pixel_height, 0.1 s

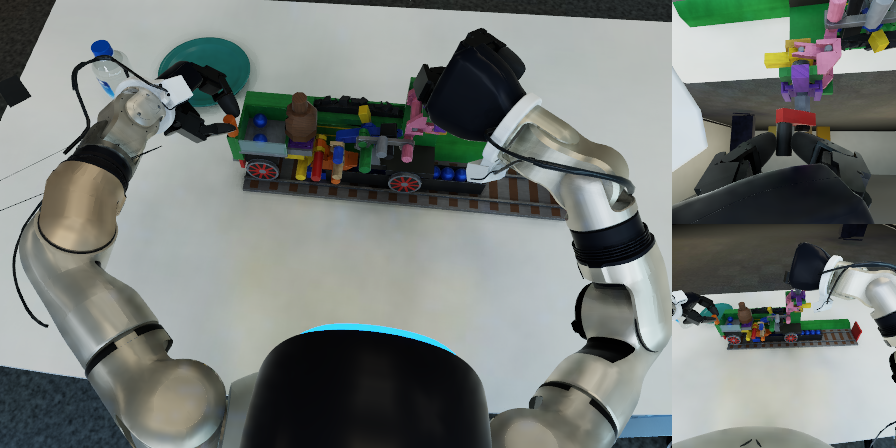R 151 425 401, 22 49 84, -97 1 25, 14, tips -14 69 130, -14 92 128, -51 38 63. L -149 545 431, 70 71 -8, 13 -2 99, 16, tips 3 68 125, 4 90 130, 43 37 57. Camera 699, 0 90 44, 100 0 0

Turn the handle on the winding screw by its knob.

R454079274499498503486i500500500 L226120154500498501484t500500500i500500500m500500500
